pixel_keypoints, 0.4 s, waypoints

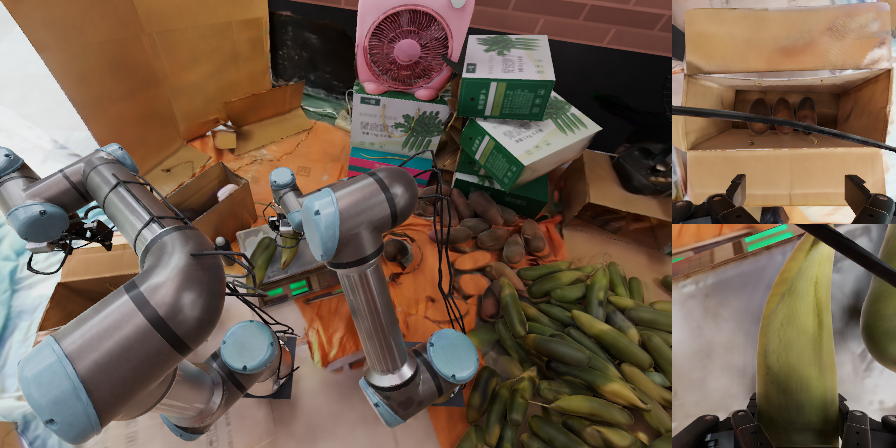R -161 34 1282, -2 54 84, -100 0 -3, 63. L -609 64 886, -2 55 84, -99 10 -9, 88. Camera 1211, 2 -54 -84

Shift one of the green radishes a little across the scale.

R453485500469514500441513500 L227499500
